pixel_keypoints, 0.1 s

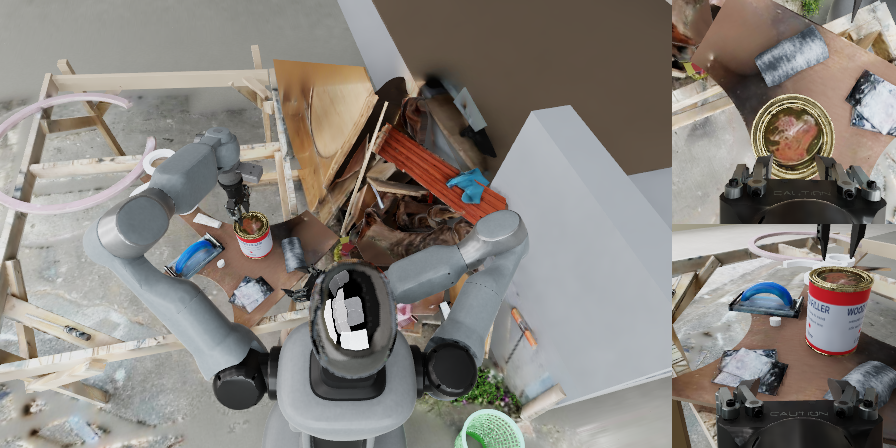R -139 166 1208, -77 -7 64, 48 -73 49, 76. L -279 -19 1222, 1 56 83, -24 81 -54, 48. Camera 1190, 2 -54 -84

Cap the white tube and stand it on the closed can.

R483593500446600502461566498 L381440511389493508400463511
